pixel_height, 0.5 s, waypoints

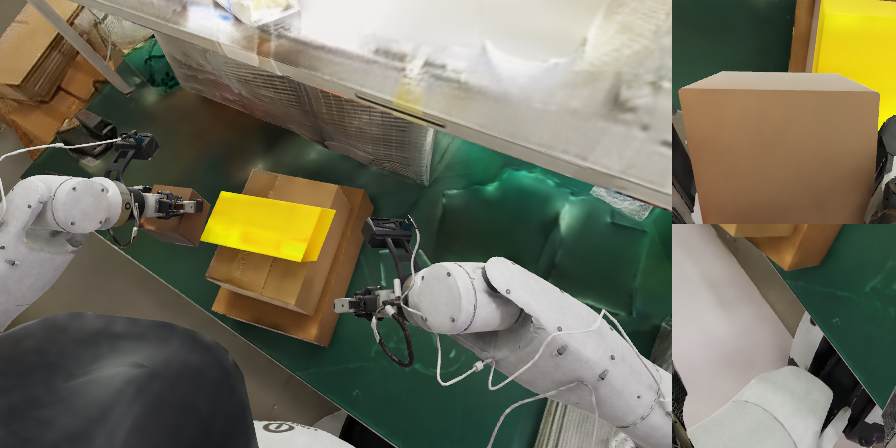R -114 688 178, -61 77 21, 80 59 15, 120. L -483 654 389, 9 89 44, 98 0 -20, 106. Camera 1008, -22 88 42, 97 24 0

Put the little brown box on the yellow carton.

R371304320500500500500 L225197356500508500464
